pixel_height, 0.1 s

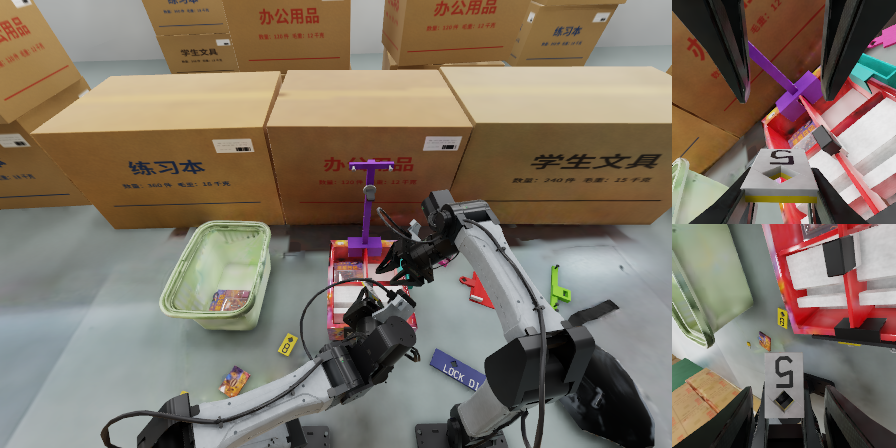R 109 564 363, -67 74 0, 71 65 -27, 45. L 66 592 323, 8 31 95, 71 65 -27, 33. Camera 822, -2 73 68, 100 2 0

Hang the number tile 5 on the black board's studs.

R388274262498500502501 L370296230500500500488
